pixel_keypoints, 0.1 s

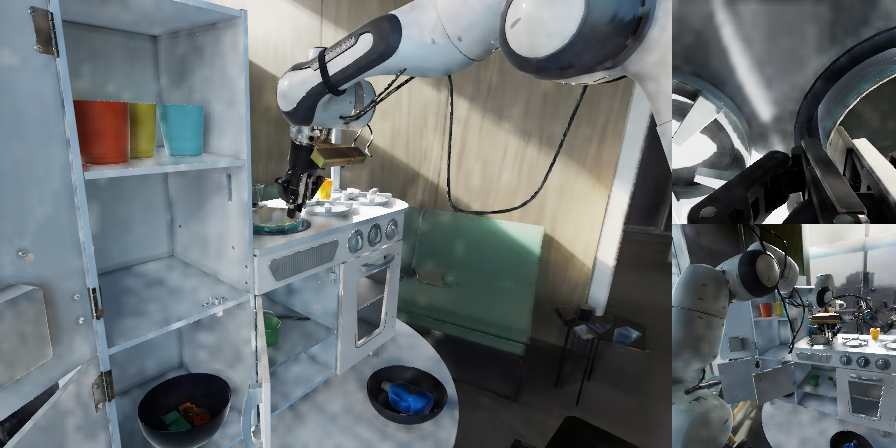R -93 -27 885, -23 88 41, -66 17 -74, 15. Camera 677, 4 -96 -26

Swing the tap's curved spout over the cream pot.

R469406499467480504451484495
